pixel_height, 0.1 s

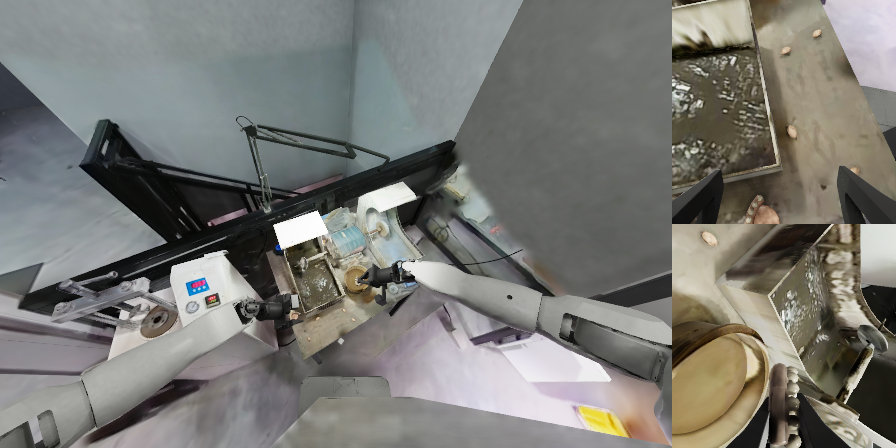R 110 779 329, -75 66 11, -66 -75 6, 14. L -139 809 213, 69 70 17, 22 2 -97, 67. Base. Camera 935, 0 78 63, 100 -1 0

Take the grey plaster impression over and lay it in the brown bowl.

R361277151499507496486 L292312116499502506501 B500500500
